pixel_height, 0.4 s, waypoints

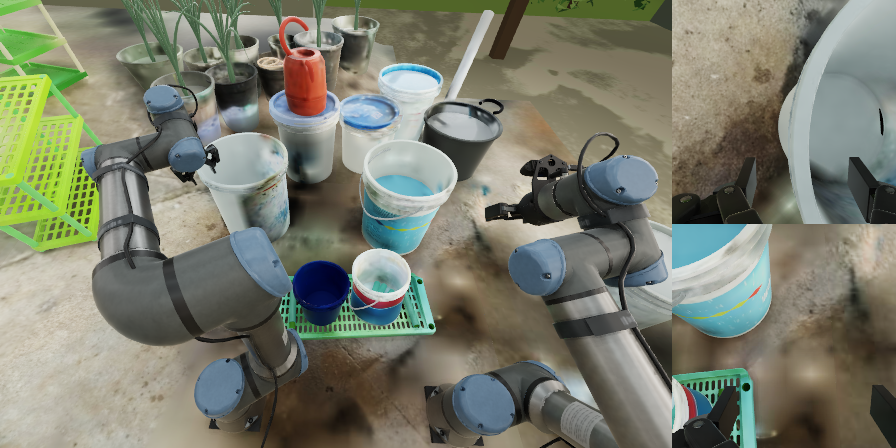R 444 533 473, 3 86 50, 100 0 -5, 88. L -410 613 703, -10 96 27, 71 -12 69, 64. Camera 976, 2 77 64, 100 -3 0

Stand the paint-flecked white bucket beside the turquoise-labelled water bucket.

L205180345500500500499
